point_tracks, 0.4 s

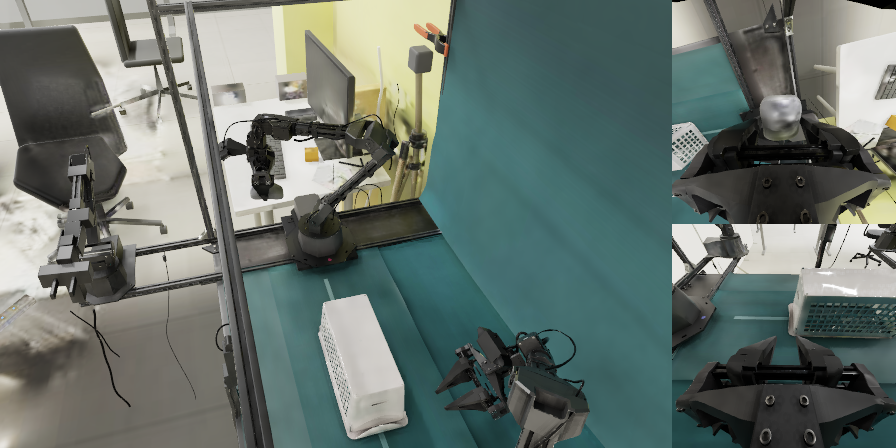R 227 362 1003, -86 50 9, -28 -61 74, 33. L -206 -99 1401, -3 77 63, -7 -63 77, 66. Camera 1009, 0 -77 -64
0: (496.4, 371.0, 0.993)
1: (450.8, 409.7, 0.984)
2: (439.4, 387.3, 1.023)
10: (262.3, 154.2, 1.325)
11: (265.8, 181.6, 1.434)
12: (264.6, 198.7, 1.368)

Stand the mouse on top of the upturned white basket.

0: (496.4, 371.1, 0.993)
1: (450.8, 409.8, 0.984)
2: (439.3, 387.3, 1.023)
10: (268.1, 178.3, 1.219)
11: (269.3, 211.5, 1.309)
12: (276.1, 220.3, 1.278)
